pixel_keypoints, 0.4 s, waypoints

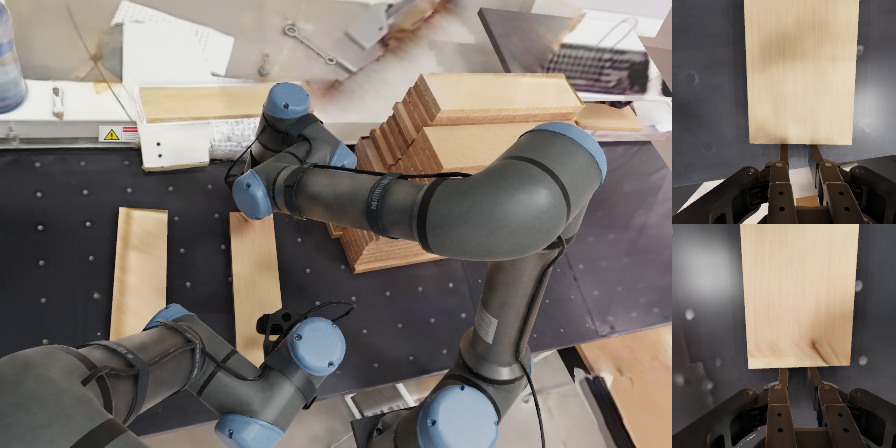R -177 -35 1206, -31 58 75, -94 -6 -34, 20. L -125 296 1002, -33 44 83, 94 5 34, 20. Camera 1007, 32 -54 -78

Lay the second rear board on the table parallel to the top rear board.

R428423502427479502405477500 L446729502442750503416751501
